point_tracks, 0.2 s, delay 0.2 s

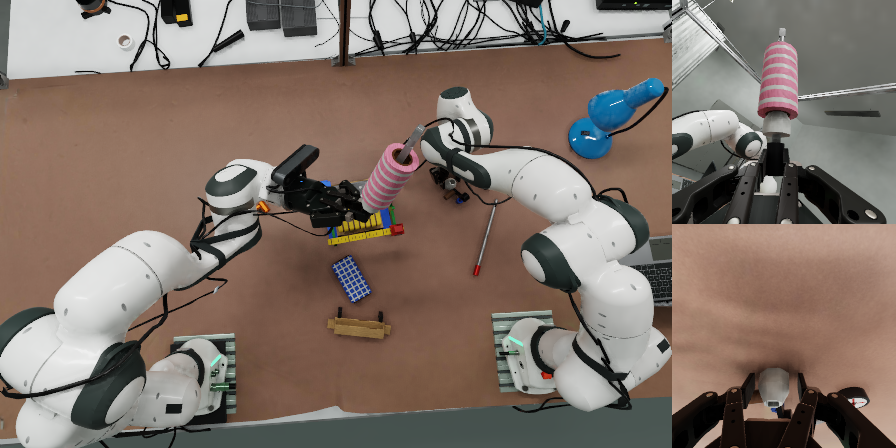R 384 -140 1222, 23 57 79, 91 -42 4, 56. L 55 -21 704, 83 27 -48, -53 63 -57, 23. Camera 1203, 0 -14 -99
0: (451.2, 156.7, 1.127)
1: (440.2, 187.0, 1.220)
2: (460.4, 177.7, 1.224)
10: (314.5, 198.4, 0.762)
11: (359.1, 219.8, 0.692)
12: (369.8, 206.2, 0.717)

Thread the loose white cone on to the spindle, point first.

0: (451.8, 157.3, 1.123)
1: (440.7, 187.7, 1.216)
2: (460.6, 178.2, 1.220)
10: (314.4, 198.4, 0.762)
11: (361.9, 216.1, 0.699)
12: (366.9, 209.7, 0.710)
